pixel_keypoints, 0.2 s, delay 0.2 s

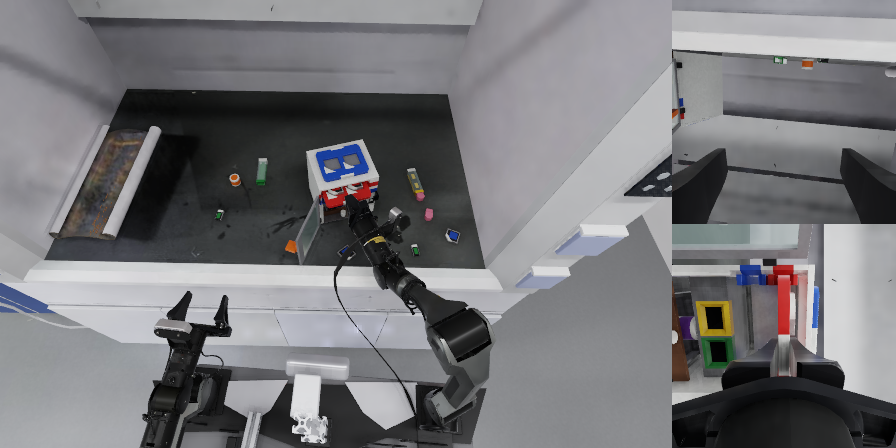R 36 -60 956, -40 -79 47, 1 -52 -86, 9. L -312 181 877, 13 -81 57, -99 -8 11, 86. Camera 940, 1 -51 -86

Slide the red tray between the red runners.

R533513502512461497513455505 L353687500351609500392615500
